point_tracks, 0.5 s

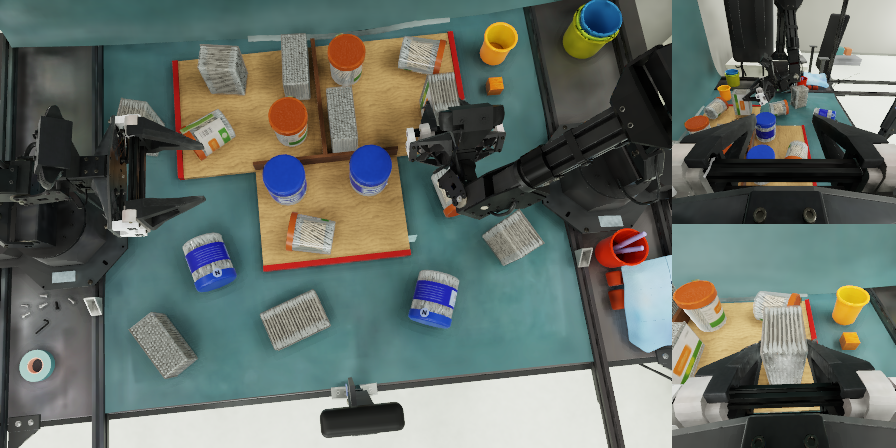R 182 -198 891, -9 -81 57, 99 -11 -1, 45. L -186 -66 679, 99 -6 8, 8 96 -26, 66. Camera 930, -1 -21 -98
0: (459.6, 160.0, 0.822)
1: (424.8, 109.3, 0.891)
2: (463.1, 105.1, 0.891)
10: (95.7, 177.7, 0.668)
11: (192.3, 204.8, 0.667)
12: (191.6, 141.9, 0.690)

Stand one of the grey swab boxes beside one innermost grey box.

0: (445.6, 137.4, 0.757)
1: (417.3, 99.1, 0.848)
2: (442.9, 87.0, 0.835)
10: (95.6, 177.7, 0.668)
11: (192.2, 204.7, 0.667)
12: (191.5, 141.9, 0.689)
